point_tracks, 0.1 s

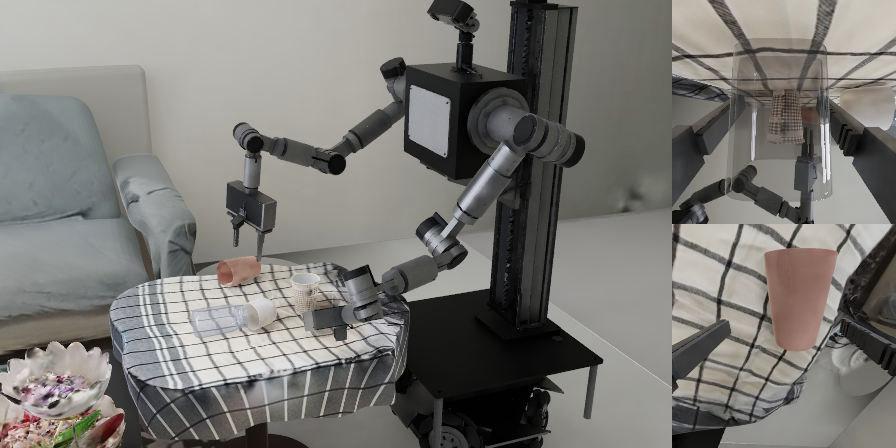R -242 69 2088, -11 89 44, -70 -38 60, 92. L -25 224 1820, -30 16 94, -94 12 -32, 60. Camera 880, 0 -94 -34
0: (249.8, 209.9, 2.035)
1: (260.5, 257.9, 2.054)
2: (234.6, 241.4, 2.122)
10: (340.7, 315.9, 1.707)
11: (309.4, 321.2, 1.807)
12: (341.3, 315.9, 1.832)

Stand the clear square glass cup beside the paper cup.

0: (248.4, 209.8, 2.035)
1: (259.4, 257.7, 2.055)
2: (233.5, 241.1, 2.123)
10: (341.5, 316.2, 1.709)
11: (318.1, 320.1, 1.815)
12: (333.6, 317.7, 1.828)
